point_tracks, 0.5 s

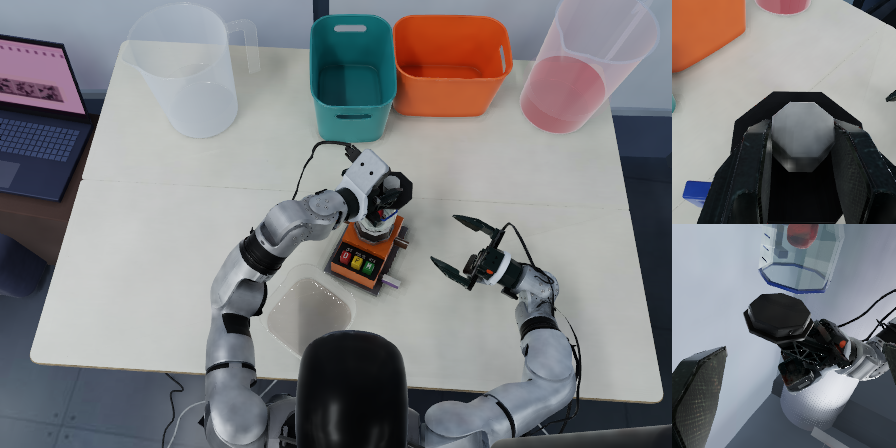R 193 27 886, -87 -49 7, -50 85 -18, 80. L 91 -63 846, 70 -31 64, 63 68 -37, 27. Camera 990, 1 -41 -91
0: (510.0, 274.3, 0.877)
1: (461.0, 215.0, 0.895)
2: (434.5, 264.5, 0.876)
10: (340.1, 206.3, 0.769)
11: (400.6, 195.1, 0.837)
12: (381.5, 176.4, 0.855)

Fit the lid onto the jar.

0: (513.7, 277.8, 0.882)
1: (462.5, 220.7, 0.903)
2: (438.1, 271.4, 0.883)
10: (332.5, 207.7, 0.775)
11: (388.2, 196.1, 0.851)
12: (376.5, 183.4, 0.861)
